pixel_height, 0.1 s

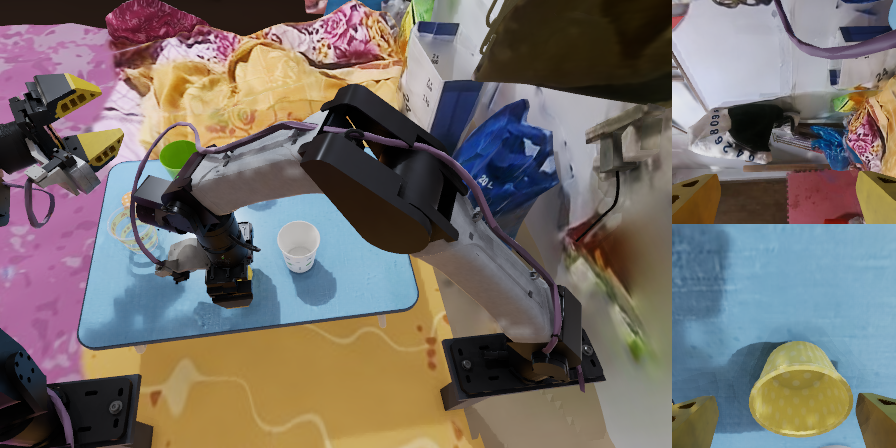R -127 626 286, 5 100 -1, -13 1 99, 70. L -297 403 420, 82 0 57, 1 100 -1, 70. Camera 662, 5 84 53, 100 -6 0

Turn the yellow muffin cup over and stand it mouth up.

R243258093501500504501 L104115259500500500501
